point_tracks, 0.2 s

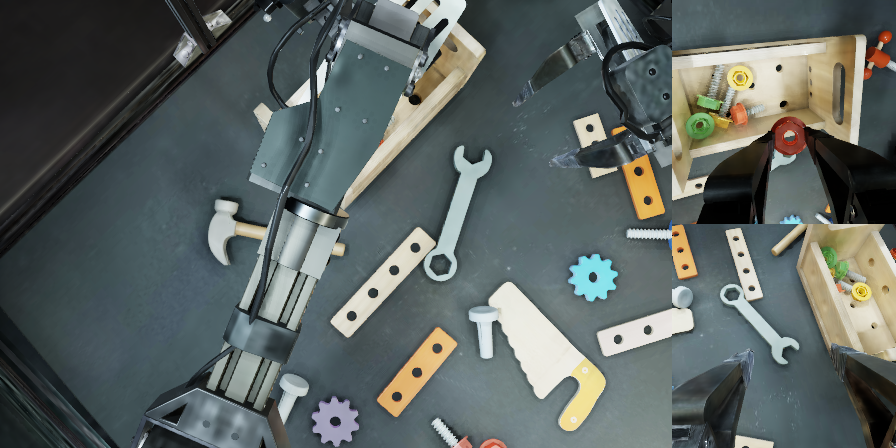R 197 -91 619, -68 36 64, -52 -85 -7, 59. L 47 -143 609, 8 -22 97, 69 -69 -22, 23. Camera 763, 0 -5 -100
0: (670.5, 61.8, 0.542)
1: (564.0, 163.6, 0.621)
2: (522.5, 91.8, 0.616)
10: (385.4, 69.5, 0.492)
11: (402.8, 53.3, 0.604)
12: (370.4, 87.3, 0.613)

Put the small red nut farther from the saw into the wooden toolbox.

0: (670.3, 61.8, 0.542)
1: (563.9, 163.7, 0.621)
2: (522.3, 91.9, 0.616)
10: (384.0, 56.9, 0.510)
11: (396.7, 50.6, 0.623)
12: (382.1, 66.3, 0.628)
